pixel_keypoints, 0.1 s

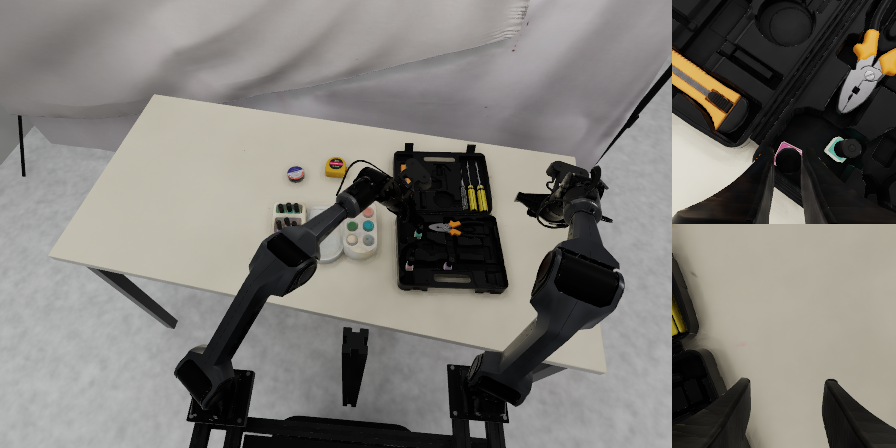R 505 -21 964, 19 19 96, 89 38 -25, 40. L 186 -43 1024, 46 20 87, 51 74 -44, 14. Camera 962, -2 -51 -86

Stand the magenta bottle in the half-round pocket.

R723470500691479501720495499 L550439444569464453565455448
